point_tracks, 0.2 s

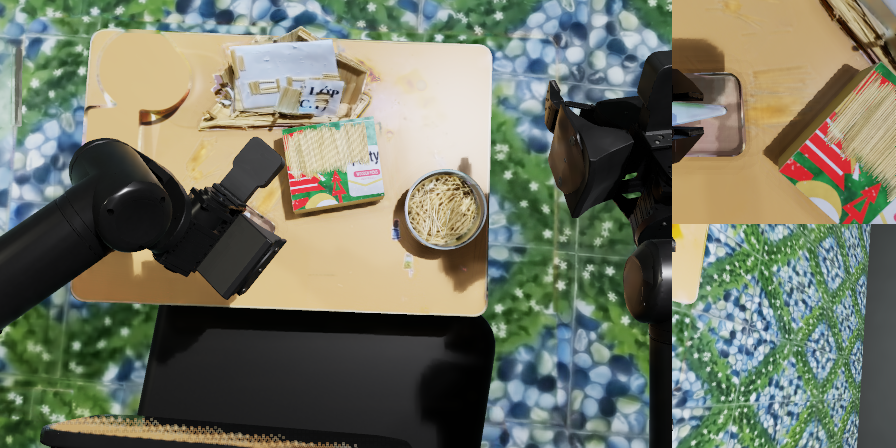R 308 -178 811, -9 -75 66, 99 -11 1, 105. L -143 11 965, 9 0 100, 77 63 -7, 20. Camera 1012, 0 -10 -100
0: (630.7, 142.9, 0.732)
1: (541.6, 81.3, 0.810)
2: (644.6, 70.2, 0.812)
10: (212.5, 233.1, 0.845)
11: (246.0, 240.5, 0.963)
12: (224.7, 222.9, 0.966)

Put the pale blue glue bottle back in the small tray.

0: (630.6, 142.8, 0.732)
1: (541.6, 81.3, 0.810)
2: (644.5, 70.2, 0.812)
10: (211.9, 232.6, 0.847)
11: (239.8, 235.6, 0.966)
12: (229.1, 226.8, 0.967)
